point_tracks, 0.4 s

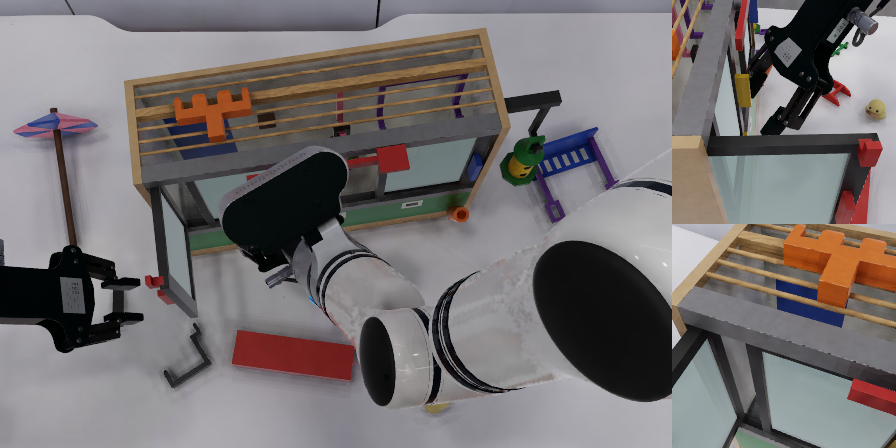R -54 -5 738, -34 -26 90, 83 -53 16, 54. L -196 71 701, 66 12 74, 16 94 -30, 26. Camera 868, 0 -30 -96
0: (320.2, 255.3, 0.630)
1: (248.2, 238.9, 0.732)
2: (312.2, 199.0, 0.744)
10: (-5.4, 294.9, 0.612)
11: (126.0, 325.2, 0.694)
12: (122.1, 277.3, 0.708)

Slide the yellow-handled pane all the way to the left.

0: (309.4, 258.0, 0.630)
1: (238.4, 242.0, 0.732)
2: (302.5, 201.2, 0.745)
10: (-5.4, 294.7, 0.612)
11: (125.9, 325.1, 0.694)
12: (122.0, 277.1, 0.708)
